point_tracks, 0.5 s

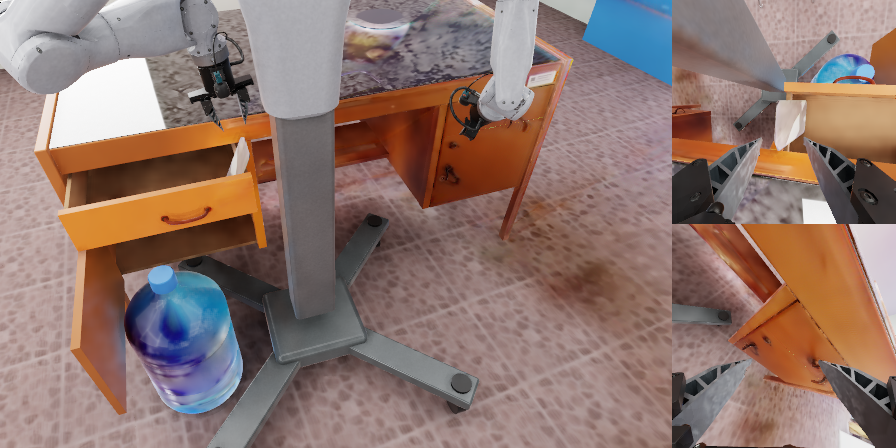R 378 -289 1279, 1 -3 100, 51 -86 -3, 82. L -240 -235 1075, 16 72 68, -92 36 -16, 51. Camera 596, 0 -72 -69
0: (487.0, 109.9, 1.159)
1: (463.6, 135.2, 1.280)
2: (482.7, 103.3, 1.277)
10: (215.2, 74.1, 0.994)
11: (217.9, 127.6, 1.070)
12: (247.2, 117.7, 1.081)

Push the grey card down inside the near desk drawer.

0: (486.9, 110.0, 1.159)
1: (463.4, 135.4, 1.280)
2: (482.7, 103.2, 1.277)
10: (218.2, 74.0, 0.995)
11: (219.1, 127.3, 1.070)
12: (248.6, 118.5, 1.082)
